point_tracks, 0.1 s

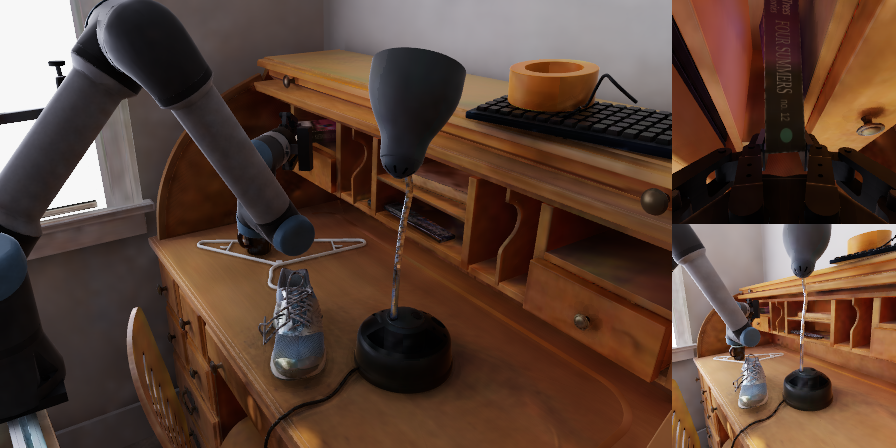R -92 -209 1318, 25 -33 91, 2 94 33, 27. Camera 622, 0 -91 -41
0: (279.8, 145.7, 1.209)
1: (296.7, 125.7, 1.310)
2: (297.7, 145.3, 1.326)

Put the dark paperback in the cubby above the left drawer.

0: (280.7, 146.5, 1.209)
1: (297.8, 132.2, 1.315)
2: (298.2, 140.6, 1.322)
